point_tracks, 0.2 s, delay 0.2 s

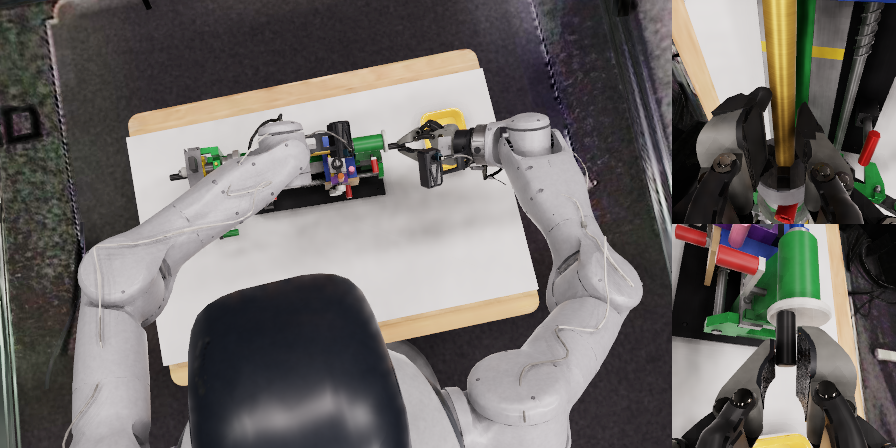R 130 -156 1271, -89 -5 45, -14 -92 -37, 13. L -89 -134 1272, -2 -11 99, 15 98 12, 14. Camera 1361, 0 -15 -99
0: (461.4, 144.3, 1.217)
1: (402.6, 152.9, 1.277)
2: (400.9, 136.7, 1.265)
10: (287.8, 156.5, 1.153)
11: (292.3, 164.4, 1.274)
12: (289.6, 147.4, 1.270)

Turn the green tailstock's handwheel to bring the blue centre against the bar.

0: (460.8, 146.7, 1.227)
1: (402.2, 154.1, 1.285)
2: (400.8, 140.3, 1.275)
10: (287.8, 156.5, 1.153)
11: (291.8, 160.9, 1.273)
12: (290.2, 150.9, 1.271)
